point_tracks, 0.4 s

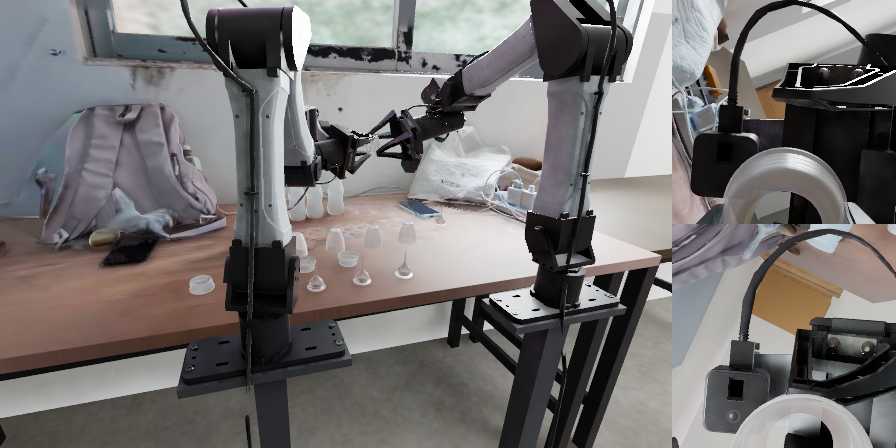R 96 -186 766, -95 31 5, 20 72 -67, 70. L 69 -176 754, 79 -29 55, 15 -77 -62, 37. Camera 324, 0 -94 -34
0: (428.2, 126.3, 0.760)
1: (372.5, 132.6, 0.796)
2: (383.5, 154.4, 0.735)
10: (323.8, 155.4, 0.688)
11: (369.3, 134.3, 0.736)
12: (364.2, 157.5, 0.771)

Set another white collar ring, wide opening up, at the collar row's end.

0: (427.1, 125.9, 0.754)
1: (371.3, 133.6, 0.793)
2: (382.3, 155.3, 0.731)
10: (323.7, 155.4, 0.688)
11: (368.8, 136.5, 0.739)
12: (364.6, 155.4, 0.768)
